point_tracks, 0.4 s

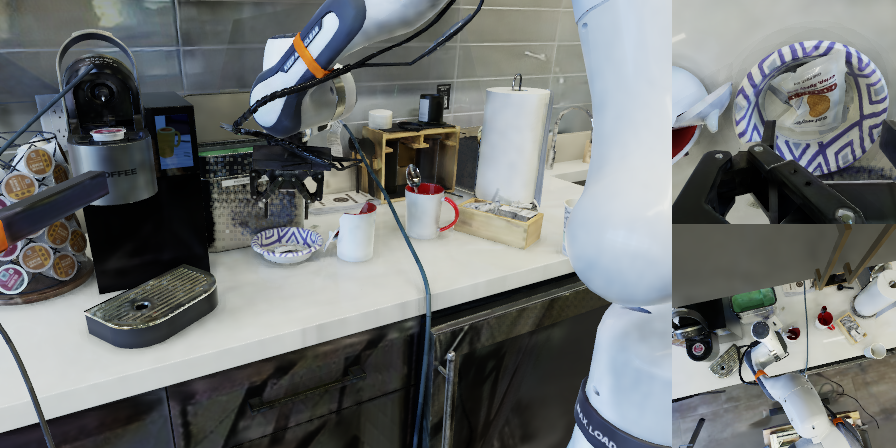R -99 -17 1002, -6 86 51, -100 -2 -9, 75. Camera 451, 0 -93 -36
0: (287.2, 160.4, 0.941)
1: (310.1, 216.0, 1.006)
2: (262.7, 215.0, 0.998)

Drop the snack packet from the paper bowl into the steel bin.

0: (286.9, 194.2, 0.980)
1: (308.3, 245.0, 1.048)
2: (262.8, 245.0, 1.036)
